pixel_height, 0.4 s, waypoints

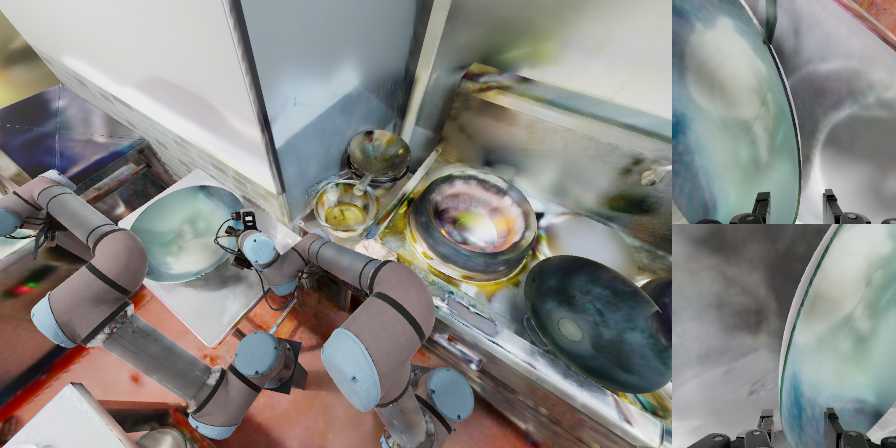R -338 824 510, -46 68 57, -77 -63 12, 38. L -821 821 549, 59 73 34, -78 63 -1, 38. Camera 1027, 0 83 56, 100 0 0

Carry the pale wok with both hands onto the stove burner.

R239237139500500500501 L137231143500500500499
